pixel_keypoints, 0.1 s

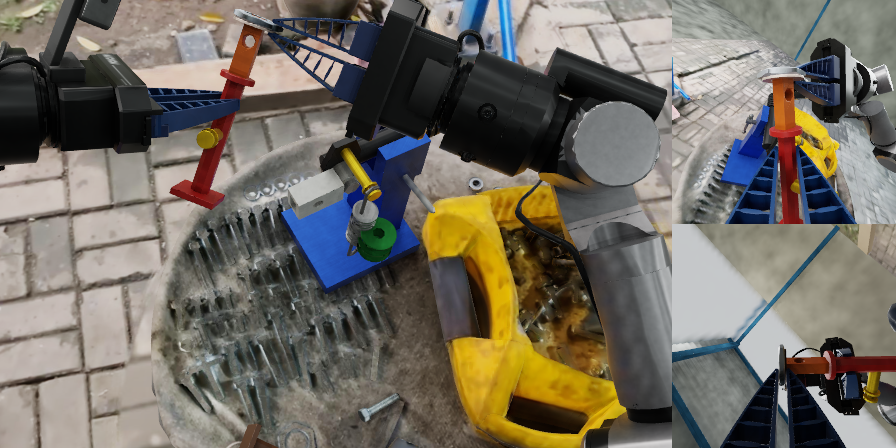R -43 -162 650, -92 -39 8, -36 90 25, 7. L -100 -105 667, 87 -13 47, 48 42 -77, 16. Camera 849, 7 -50 -87

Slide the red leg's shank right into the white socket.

R573324509448229511440262508 L244334500389326509381316491
